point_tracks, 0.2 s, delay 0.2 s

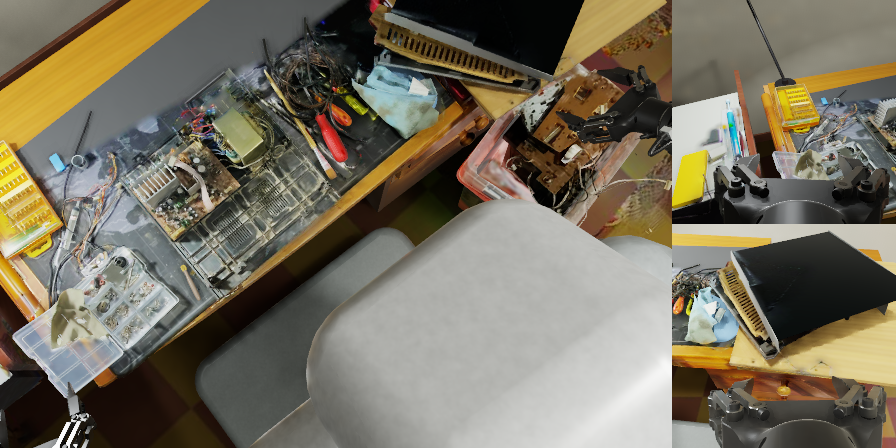R 359 -192 1191, -47 -37 80, 72 -69 11, 89. L -380 223 1025, -33 -63 70, 92 -38 9, 89. Camera 1266, 0 -18 -98
0: (643.0, 114.3, 1.095)
1: (554.3, 118.5, 1.185)
2: (605.0, 68.6, 1.197)
10: (42.9, 481.0, 0.940)
11: (77.1, 383.0, 1.029)
12: (-5.2, 417.3, 1.020)

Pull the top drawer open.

0: (631.2, 120.0, 1.149)
1: (547.1, 118.2, 1.238)
2: (598.9, 73.6, 1.249)
